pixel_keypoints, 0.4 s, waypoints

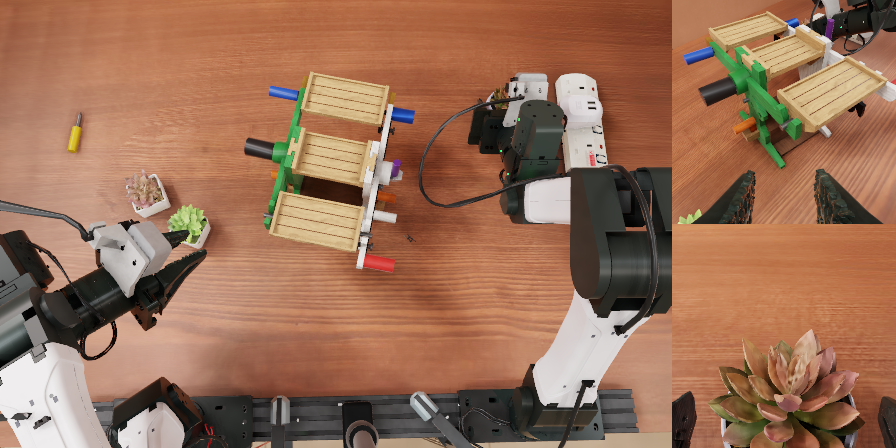R 283 -194 941, 4 -68 73, 100 3 -3, 85. L -175 29 666, 70 -44 56, 64 73 -22, 27. Camera 880, -1 -30 -95

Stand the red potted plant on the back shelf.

R681385513637324513696325513 L259615500366561499341513501
